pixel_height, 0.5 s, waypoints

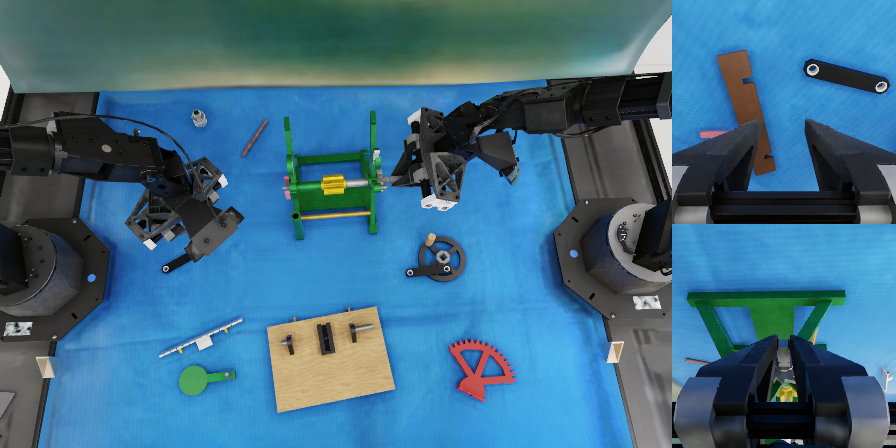R 107 684 342, -48 88 -4, 8 0 -100, 8. L -236 717 282, -2 100 0, -69 -1 -73, 32. Camera 771, 0 93 36, 100 0 0

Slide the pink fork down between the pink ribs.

R399179087501500501492 L195207058500544499501
